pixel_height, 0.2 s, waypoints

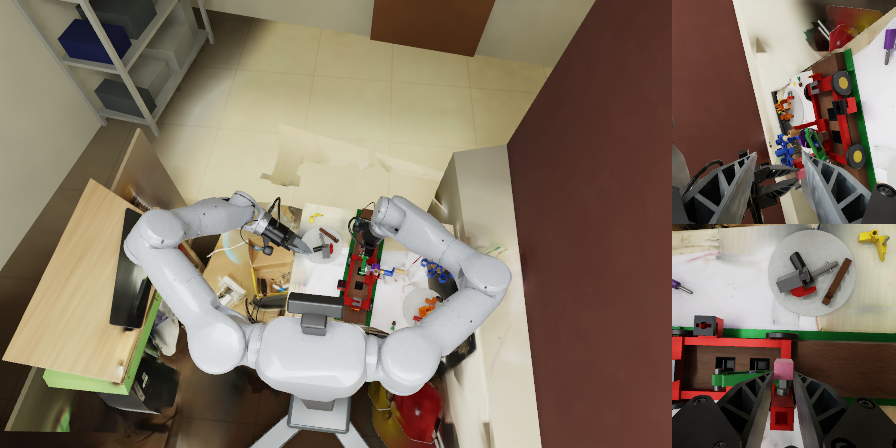R 115 1196 566, -25 97 6, 20 -1 98, 14. L -62 1117 510, 84 41 -36, -33 91 27, 35. Camera 1355, 2 88 48, 100 -2 0

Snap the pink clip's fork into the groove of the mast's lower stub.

R363247153500500500486 L309251238500500500501
